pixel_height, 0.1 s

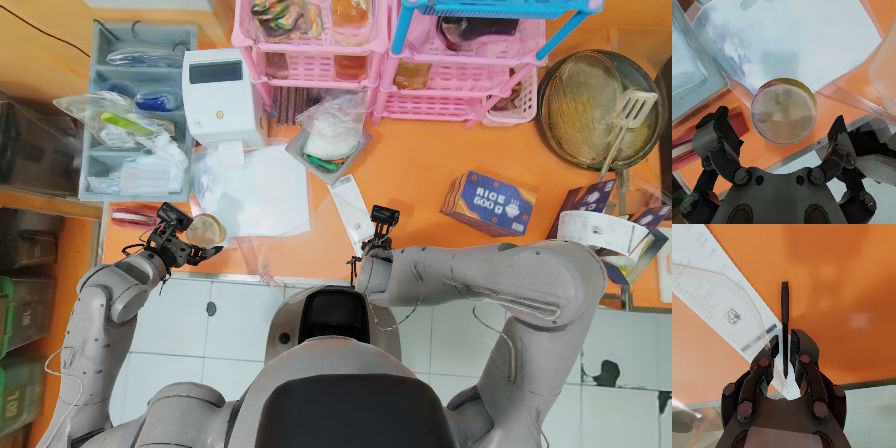R 119 916 36, 9 93 36, 97 0 -24, 14. L -343 826 56, 33 79 52, 85 -1 -53, 121. Camera 931, 0 100 10, 100 0 0

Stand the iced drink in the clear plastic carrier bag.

R378242015500500500488 L203232096500500500500
